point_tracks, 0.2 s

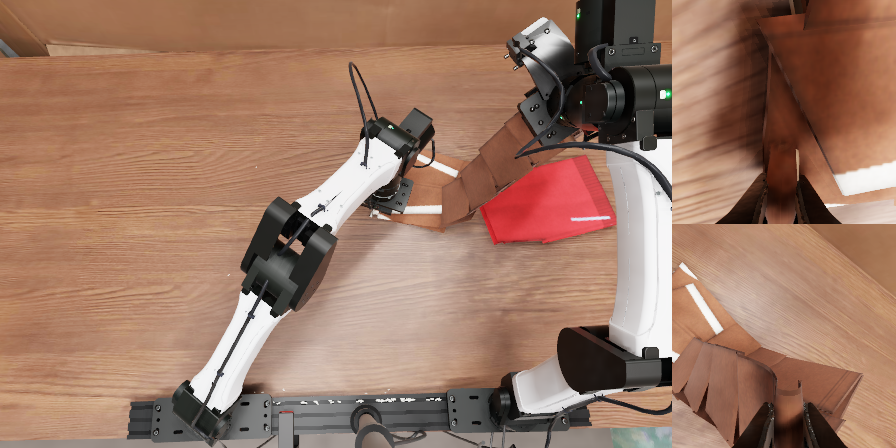R 280 -164 648, 8 -24 97, 80 -56 -20, 11. L 83 -36 949, 0 34 94, 94 32 -12, 13. Camera 906, 0 -33 -94
0: (581.7, 101.6, 0.532)
1: (534.4, 109.2, 0.651)
2: (555.3, 95.0, 0.644)
10: (383.8, 179.5, 0.836)
11: (386.2, 208.1, 0.947)
12: (370.3, 202.9, 0.951)

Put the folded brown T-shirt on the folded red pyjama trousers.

0: (580.2, 105.2, 0.533)
1: (538.2, 109.6, 0.651)
2: (551.7, 100.9, 0.647)
10: (384.1, 188.2, 0.834)
11: (383.1, 215.0, 0.945)
12: (373.2, 212.4, 0.947)
